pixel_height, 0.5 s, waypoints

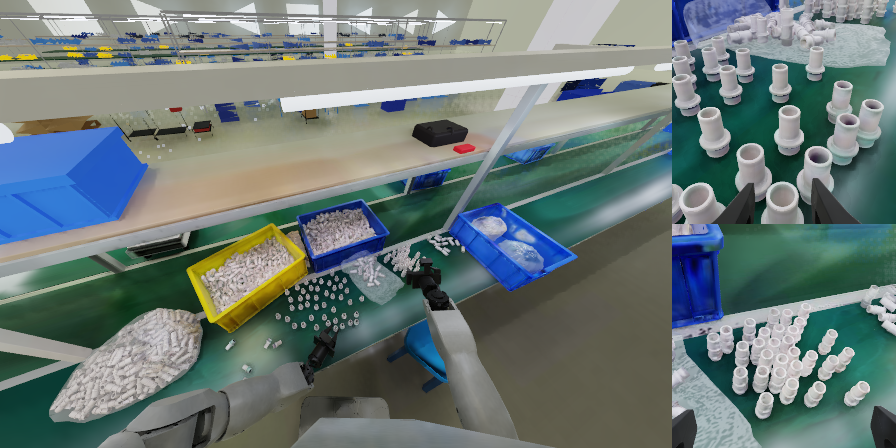R 378 752 438, 10 44 89, 99 -17 -3, 89. L 1 943 244, 53 20 82, 84 1 -54, 29. Base. Camera 980, 0 72 69, 100 -1 0

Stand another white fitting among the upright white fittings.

R419269228500500500500 L333331064497502502501 B500500500
